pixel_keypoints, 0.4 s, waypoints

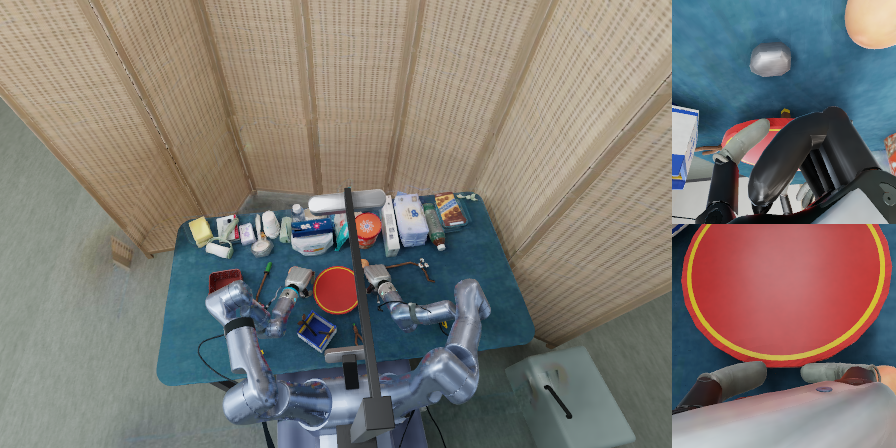R 103 233 1350, -54 51 67, -15 -84 52, 26, tips -9 93 118, -23 121 144, -32 80 99, -43 85 79, -59 88 69. L -93 242 1351, 57 48 67, 14 -85 50, 26, tips 14 93 119, 34 122 143, 27 81 76, 46 85 70, 60 86 57. Camera 1324, -2 -54 -84

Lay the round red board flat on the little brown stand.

R542574503523600502522587498t500500501i500501500 L460578503481591499479602503t500500500i500501500
